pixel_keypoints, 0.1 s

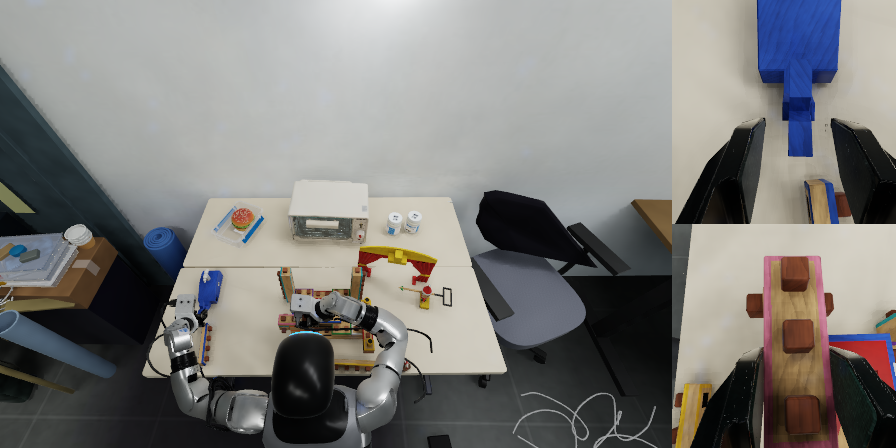R -115 290 932, -71 45 55, 0 -77 64, 31. L -448 289 1014, -4 -10 99, 100 -3 3, 37. Camera 1030, 1 -63 -78

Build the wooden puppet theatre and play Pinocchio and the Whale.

R489625500462652504463633496 L348654500374630500354631500
